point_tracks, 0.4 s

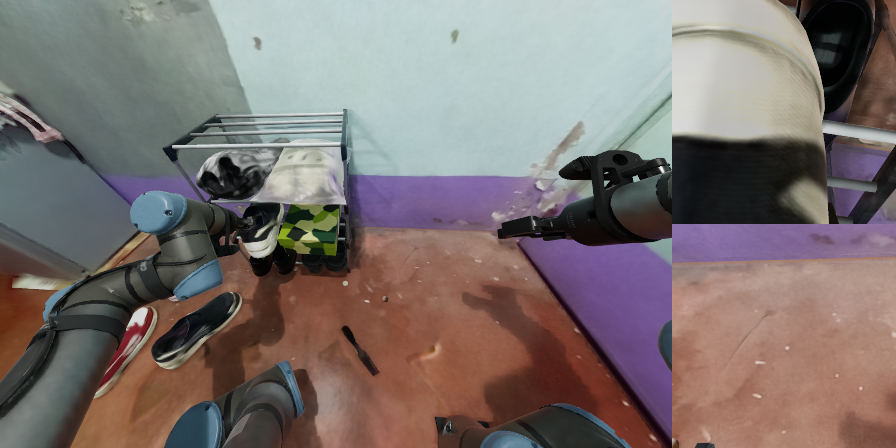R 407 25 413, 7 23 97, 100 4 -8, 87. L -301 10 626, 0 12 99, -99 16 -2, 12. Camera 762, -4 -69 -72
0: (588.8, 222.4, 0.296)
1: (495.3, 234.3, 0.417)
2: (547.7, 236.4, 0.408)
10: (224.4, 222.4, 0.507)
11: (241.0, 227.7, 0.626)
12: (250.5, 226.1, 0.626)

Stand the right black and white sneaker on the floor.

10: (188.0, 241.0, 0.449)
11: (220.8, 241.9, 0.568)
12: (227.0, 241.9, 0.566)
